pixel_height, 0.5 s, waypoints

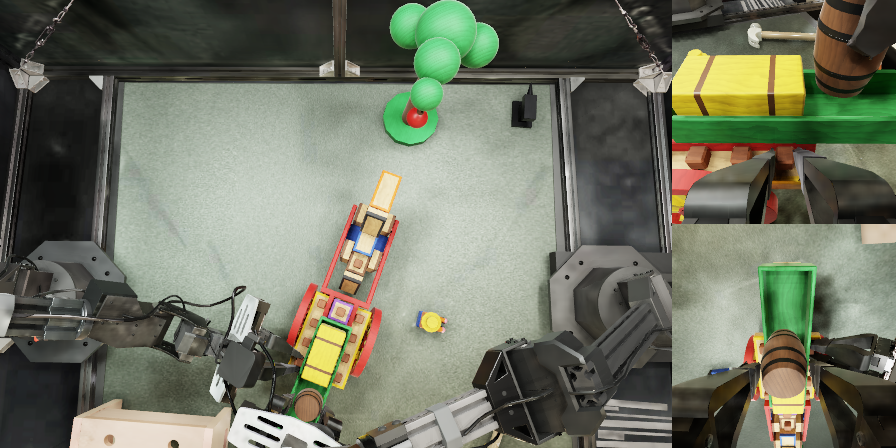R -42 676 -153, 8 98 16, -93 1 37, 40. L -68 758 -102, 81 49 -31, -35 1 -94, 11. Camera 861, 0 99 15, 100 0 0

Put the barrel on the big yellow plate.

R307404183500501500460 L295360103500500500489
